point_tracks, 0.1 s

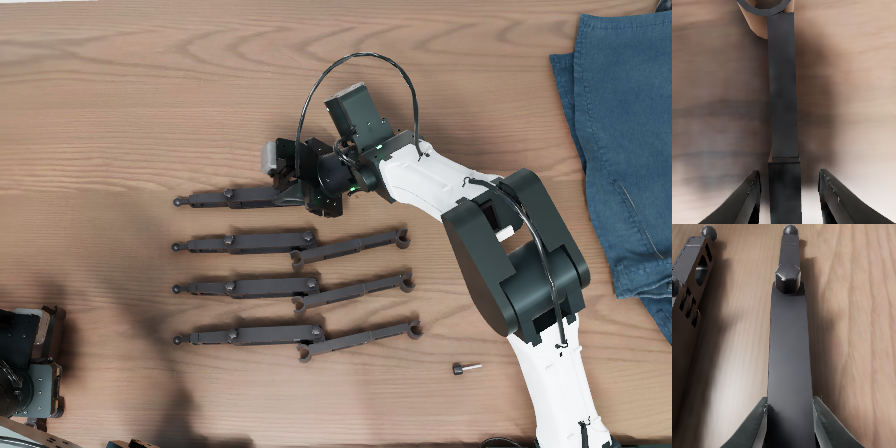R -82 -45 950, -80 24 56, -5 -94 34, 19. L -395 203 877, 4 0 100, 100 4 -4, 29. Camera 907, -2 -34 -94
0: (346.2, 170.0, 0.883)
1: (280.7, 205.8, 0.943)
2: (280.2, 181.2, 0.957)
10: (-4.7, 396.9, 0.757)
11: (63.1, 374.4, 0.876)
12: (27.5, 372.6, 0.878)

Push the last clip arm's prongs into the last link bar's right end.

0: (346.2, 170.0, 0.883)
1: (280.7, 203.3, 0.945)
2: (280.3, 183.6, 0.955)
10: (-4.7, 397.0, 0.757)
11: (57.6, 374.1, 0.877)
12: (32.6, 372.8, 0.878)
